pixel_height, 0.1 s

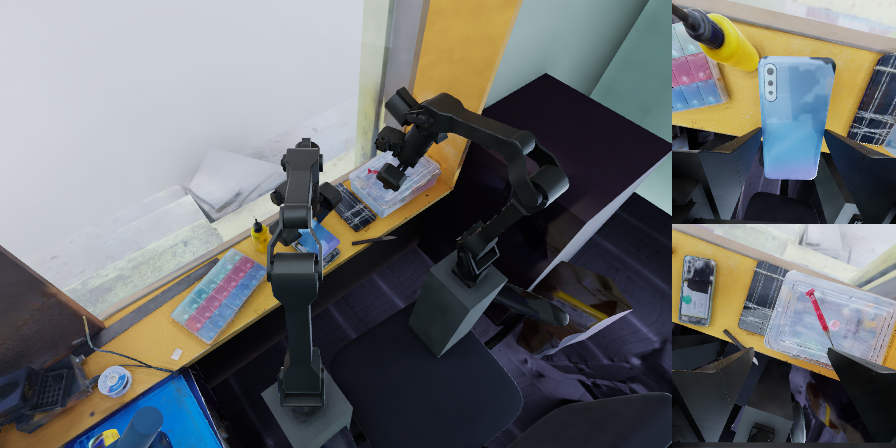R 153 760 693, -24 96 15, 55 1 84, 85. L -67 807 556, -3 100 4, 68 -1 73, 72. Camera 903, 0 82 58, 100 0 0

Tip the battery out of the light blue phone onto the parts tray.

R395175143500500500501 L300227151506498509497
